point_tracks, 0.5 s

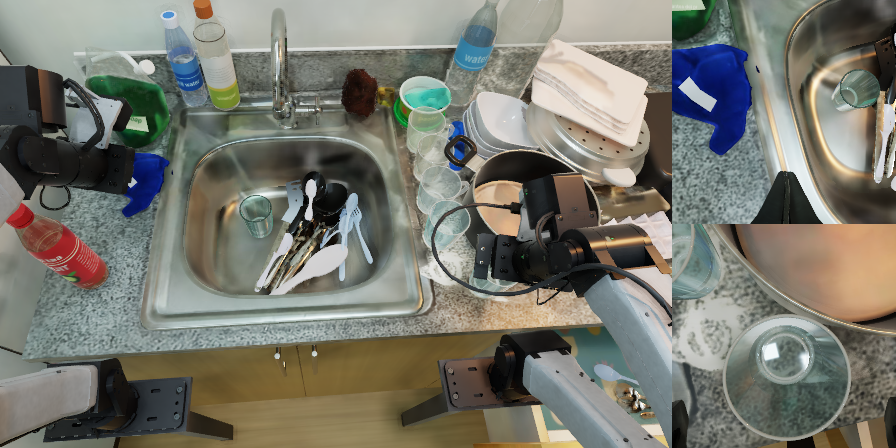R 282 67 677, 3 15 99, 99 15 -5, 95. L -329 -86 649, 8 -8 99, 98 17 -6, 0. Camera 733, 4 -49 -87
0: (542.3, 260.4, 0.559)
1: (472.9, 259.3, 0.680)
2: (544.1, 270.2, 0.674)
10: (71.4, 164.0, 0.529)
11: (132.0, 170.0, 0.648)
12: (119.9, 167.9, 0.649)

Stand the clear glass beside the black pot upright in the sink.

0: (538.6, 264.4, 0.570)
1: (470.3, 261.8, 0.691)
2: (541.0, 272.7, 0.686)
10: (71.6, 164.1, 0.530)
11: (132.1, 170.0, 0.648)
12: (120.0, 167.9, 0.650)
